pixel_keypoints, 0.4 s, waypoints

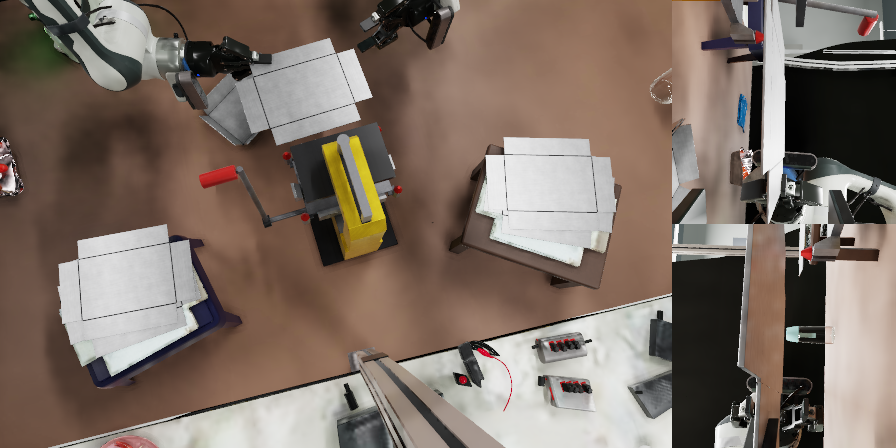R -153 -357 963, 100 2 -1, 0 24 97, 3. L 60 -411 976, -83 55 -12, 1 -20 -98, 70. Camera 1078, 0 -21 -98

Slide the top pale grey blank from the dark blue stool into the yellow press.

R391258503445257503445264496 L544193497500215501501250494
